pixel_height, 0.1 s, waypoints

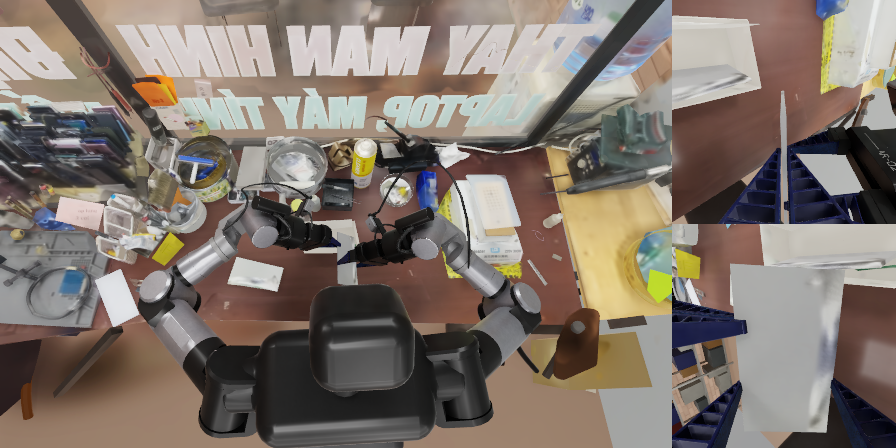R 39 1092 233, -70 71 -4, 71 70 5, 79. L 3 1072 287, 71 70 4, 70 -71 4, 8. Camera 1262, 0 95 31, 100 0 0

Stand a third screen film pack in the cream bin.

R349264170500500499459 L337245190499500501492
